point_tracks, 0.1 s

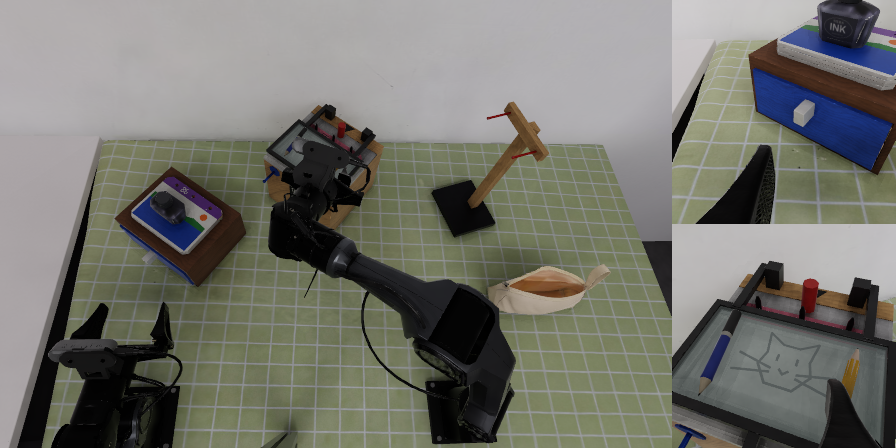R -6 -101 744, 24 -50 83, 95 32 -8, 35. L -350 150 683, -2 -78 62, 100 -1 2, 100. Camera 851, 7 -44 -90
0: (314.7, 198.9, 0.644)
1: (319.0, 166.1, 0.747)
2: (346.4, 175.0, 0.742)
10: (110.1, 382.7, 0.608)
11: (168.1, 310.3, 0.684)
12: (98.2, 311.5, 0.682)

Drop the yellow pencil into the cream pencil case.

0: (313.0, 198.0, 0.639)
1: (317.8, 164.5, 0.741)
2: (345.7, 173.6, 0.736)
